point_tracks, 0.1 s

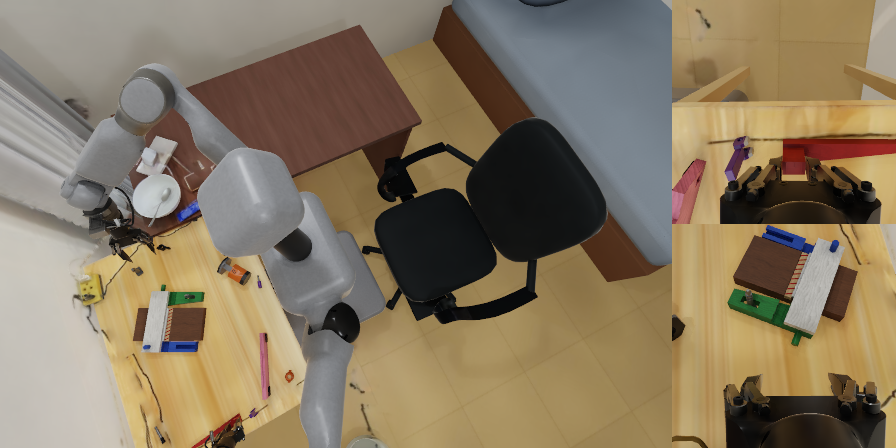R -635 108 1074, 7 65 76, -93 33 -19, 73. L -320 627 1036, -11 8 99, -89 44 -14, 24. Camera 1188, 0 -31 -95
0: (122.4, 234.0, 0.983)
1: (157.7, 251.9, 1.083)
2: (128.2, 261.7, 1.065)
10: (227.0, 443.8, 0.917)
11: (228.8, 425.2, 1.033)
12: (241.6, 418.0, 1.039)

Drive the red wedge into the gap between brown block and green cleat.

10: (227.3, 443.8, 0.917)
11: (232.5, 423.2, 1.035)
12: (238.4, 419.9, 1.037)
